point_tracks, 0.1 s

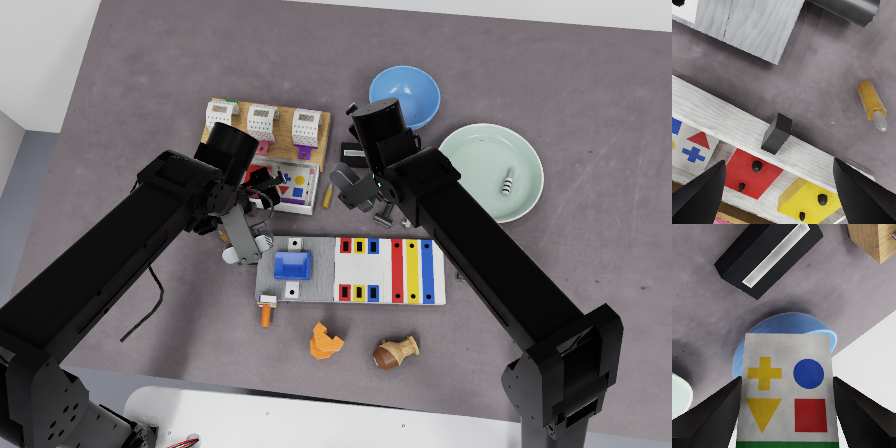R 89 -150 733, 6 -45 89, -70 -66 -28, 55. L -157 -33 737, 4 5 100, -92 38 1, 64. Camera 763, 0 -31 -95
0: (393.5, 156.3, 0.626)
1: (403.8, 150.1, 0.744)
2: (373.8, 117.9, 0.722)
10: (221.7, 196.1, 0.618)
11: (220.0, 213.6, 0.738)
12: (265.7, 194.6, 0.737)

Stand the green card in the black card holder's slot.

0: (383.2, 156.6, 0.631)
1: (388.5, 140.2, 0.741)
2: (372.2, 128.7, 0.734)
10: (221.7, 196.2, 0.618)
11: (220.2, 213.6, 0.738)
12: (265.5, 194.7, 0.737)
